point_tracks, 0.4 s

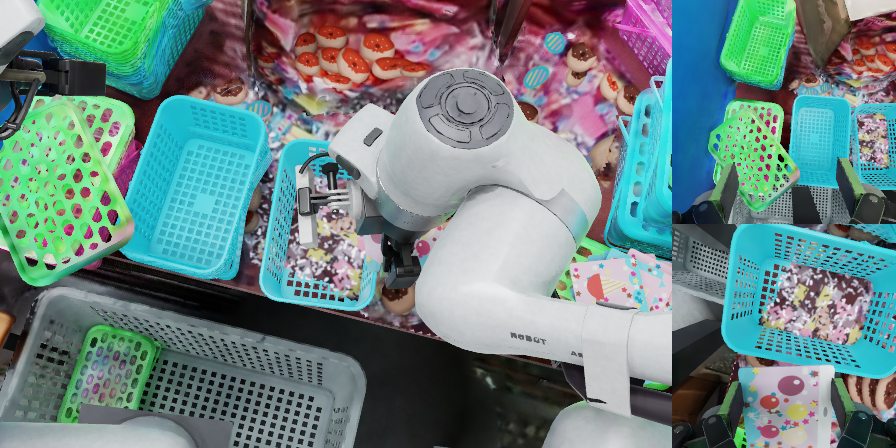R 55 15 838, -12 29 95, -11 -95 28, 80. L -261 -136 632, 4 -19 98, 99 12 -2, 88. Camera 954, 0 -29 -96
0: (404.1, 204.5, 0.725)
1: (388.3, 278.2, 0.824)
2: (377.5, 197.1, 0.853)
10: (-31.9, 68.4, 0.515)
11: (102.0, 78.2, 0.631)
12: (-16.7, 64.7, 0.634)

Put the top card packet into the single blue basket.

0: (352.0, 181.1, 0.736)
1: (337.0, 251.1, 0.837)
2: (344.5, 180.3, 0.863)
